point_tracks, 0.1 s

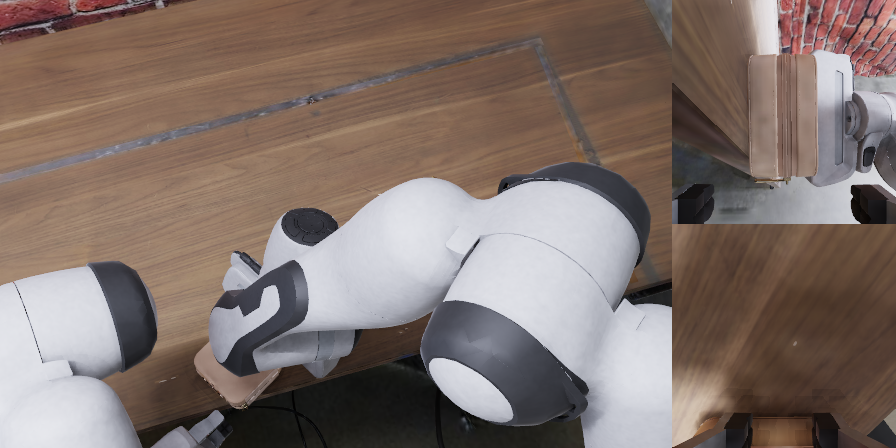R -92 170 1129, -22 60 77, 73 63 -28, 33. L -163 283 1080, 71 -65 28, 1 -39 -92, 78. Camera 1127, 0 -40 -92
0: (287.2, 296.8, 1.036)
1: (260.8, 327.3, 1.136)
2: (286.4, 351.5, 1.121)
10: (154.0, 488.4, 1.046)
11: (215.3, 419.6, 1.035)
12: (224.5, 430.0, 1.125)

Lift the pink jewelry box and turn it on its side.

0: (288.6, 299.5, 1.035)
1: (262.2, 328.7, 1.136)
2: (288.6, 353.4, 1.121)
10: (154.8, 488.8, 1.045)
11: (215.7, 419.6, 1.034)
12: (225.6, 430.7, 1.124)
